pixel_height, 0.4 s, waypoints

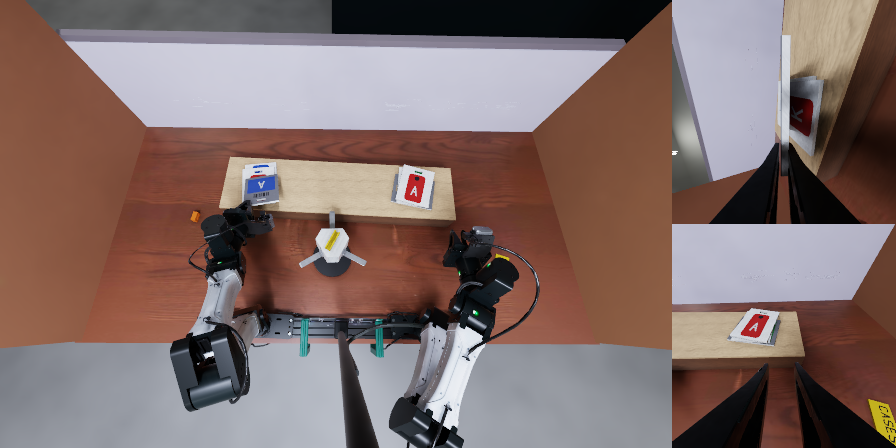R 349 690 219, 6 37 93, 100 -1 -6, 27. L -259 746 328, 8 40 91, 8 91 -41, 7. Camera 896, 1 94 34, 100 -1 0

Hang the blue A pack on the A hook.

R458235206500500500501 L254196193492501488493
